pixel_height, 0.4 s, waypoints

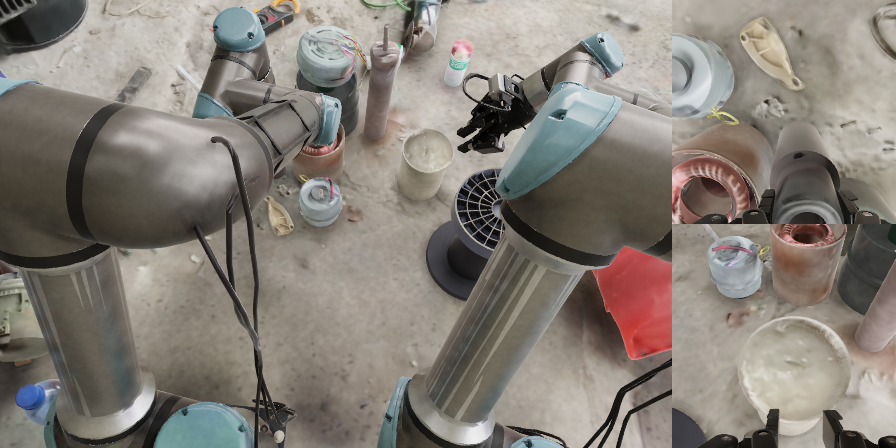R 288 861 634, -54 84 4, 6 -1 100, 34. L -130 857 662, 3 99 17, -98 0 18, 46. Camera 1034, 2 89 45, 100 -2 0

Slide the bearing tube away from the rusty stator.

R465140173500500500499 L250135177500500500459
